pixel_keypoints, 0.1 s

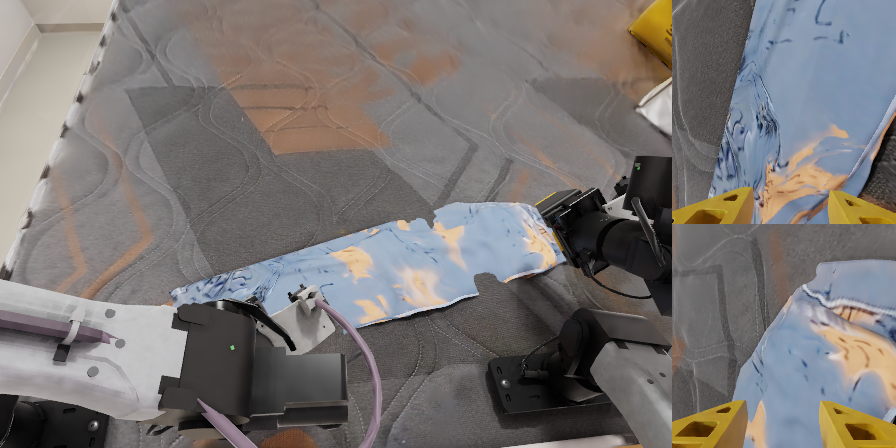R 327 -4 590, -4 -19 98, 56 81 18, 36. L -97 133 508, -4 -8 100, 52 85 9, 36. Camera 572, 5 -57 -82

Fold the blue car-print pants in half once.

R781514478708464480727512484 L400702447434670460406611459
